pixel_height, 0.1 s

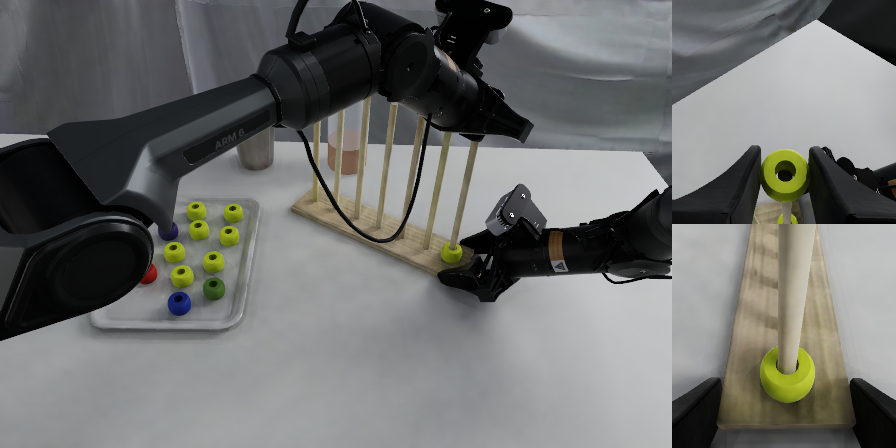R 183 501 485, -69 58 43, 54 2 84, 71. L 168 282 501, 59 58 56, 69 0 -72, 28. Camera 513, 1 67 74, 100 -2 0

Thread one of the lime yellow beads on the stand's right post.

R460260012500500500492 L478121224501500498485
